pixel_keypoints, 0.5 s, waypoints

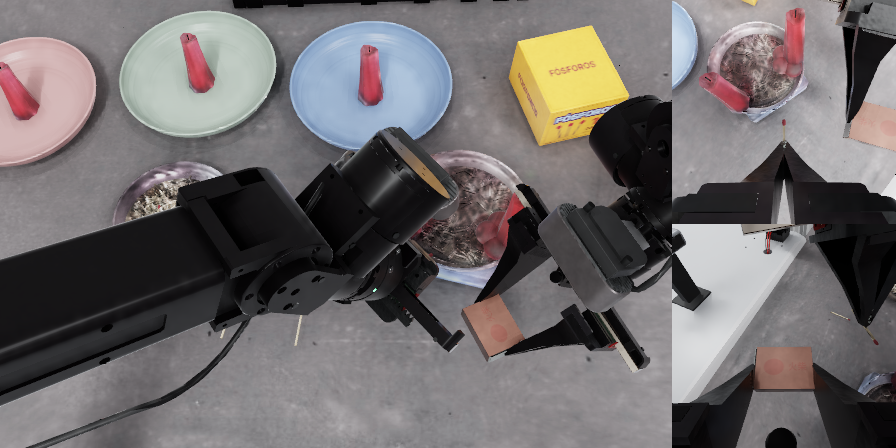R 143 84 600, -68 59 44, -39 -80 46, 48. L 62 40 613, 43 10 90, 64 67 -38, 1. Camera 705, -6 -46 -88

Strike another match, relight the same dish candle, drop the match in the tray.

R842555481737724489698630483 L573445510629498504618477503
